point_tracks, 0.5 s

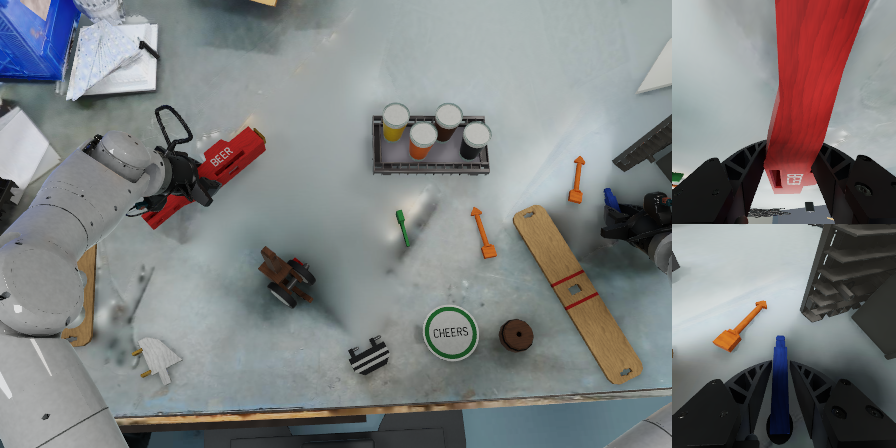R 554 -22 1089, -11 -41 90, 99 -14 5, 23. L -246 -91 1079, 36 -3 93, -70 -67 25, 46. Camera 1026, 0 -34 -94
0: (654.3, 239.3, 0.980)
1: (605.4, 214.3, 1.088)
2: (626.6, 211.2, 1.090)
10: (171.4, 173.9, 0.967)
11: (199.6, 166.5, 1.087)
12: (221.3, 188.4, 1.071)

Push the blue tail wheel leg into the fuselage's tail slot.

0: (656.5, 237.6, 0.972)
1: (613.1, 211.6, 1.080)
2: (623.0, 210.3, 1.081)
10: (171.5, 174.0, 0.967)
11: (207.1, 174.1, 1.081)
12: (213.7, 180.7, 1.076)
